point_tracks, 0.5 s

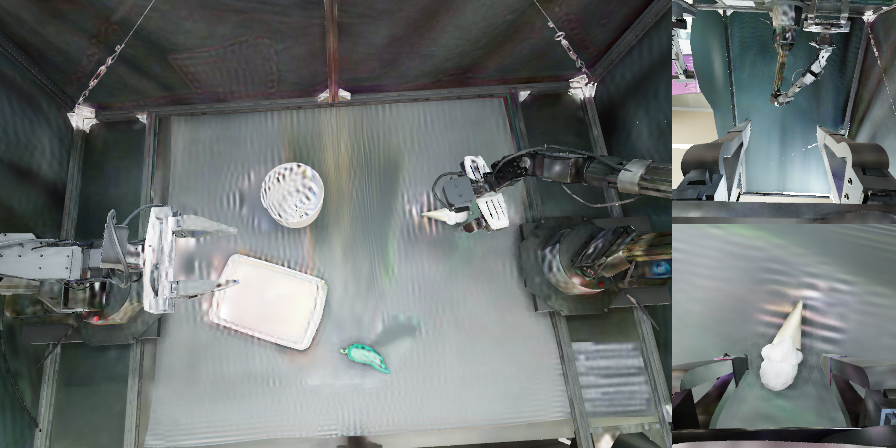R 254 -28 923, -38 37 85, -26 -92 29, 68. L -154 47 633, 100 -6 -1, -6 -94 32, 68. Camera 912, -1 -29 -96
0: (494.4, 185.8, 0.821)
1: (462.6, 230.1, 0.910)
2: (448.6, 192.5, 0.935)
10: (148.8, 260.9, 0.634)
11: (231.4, 227.5, 0.647)
12: (229.9, 285.7, 0.619)

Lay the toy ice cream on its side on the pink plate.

0: (492.6, 189.0, 0.834)
1: (461.0, 232.3, 0.923)
2: (447.6, 195.1, 0.949)
10: (148.9, 260.9, 0.634)
11: (231.4, 227.5, 0.647)
12: (230.0, 285.7, 0.619)
